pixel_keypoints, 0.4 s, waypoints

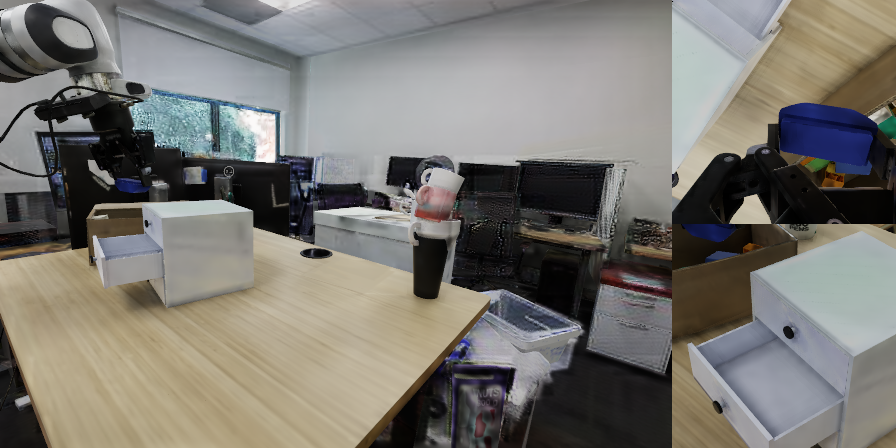R -439 -87 706, 15 94 31, -96 6 27, 63. Camera 277, 5 -98 -21

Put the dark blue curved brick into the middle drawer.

R257348330281449310276450329
